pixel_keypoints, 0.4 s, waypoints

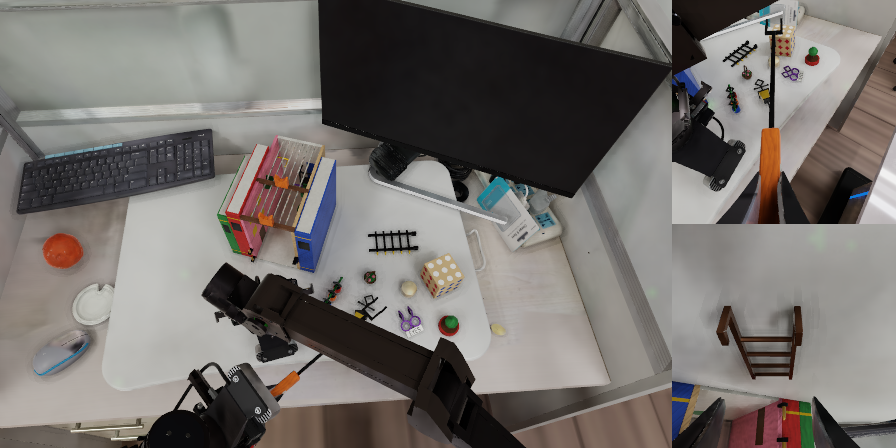R -133 135 858, -12 1 99, -97 22 -12, 57. L -90 241 640, 64 -21 74, 65 67 -37, 14. Camera 851, 0 -49 -87

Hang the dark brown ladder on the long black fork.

R430628534450605529414618529 L363828500441763504432747496
